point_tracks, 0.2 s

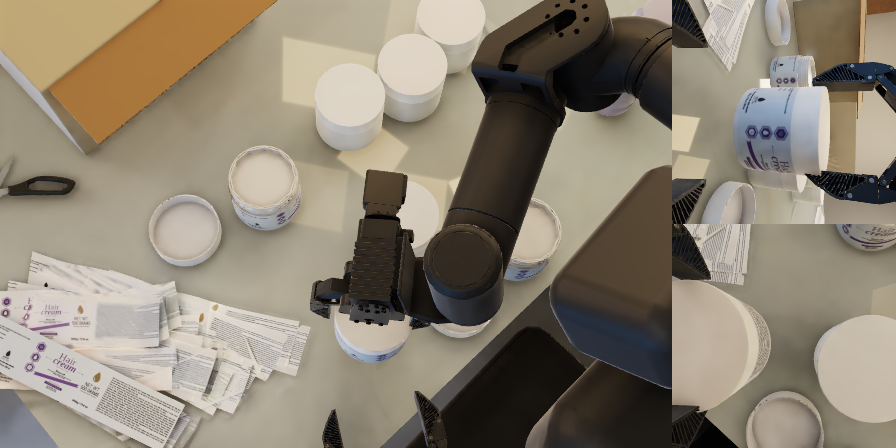R 49 118 1119, -1 32 95, 99 13 -4, 100. L 48 221 1158, -21 -84 50, 98 -20 7, 108. Camera 1214, 0 -32 -95
0: (379.0, 293.6, 1.006)
1: (327.6, 310.2, 1.122)
2: (420.6, 322.4, 1.117)
10: (394.3, 480.4, 1.098)
11: (419.0, 380.5, 1.162)
12: (325.0, 401.6, 1.154)

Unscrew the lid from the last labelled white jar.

0: (366.5, 316.2, 1.031)
1: (333.1, 332.5, 1.146)
2: (393.3, 340.5, 1.143)
10: (394.2, 480.4, 1.098)
11: (418.8, 380.5, 1.162)
12: (324.7, 401.7, 1.153)
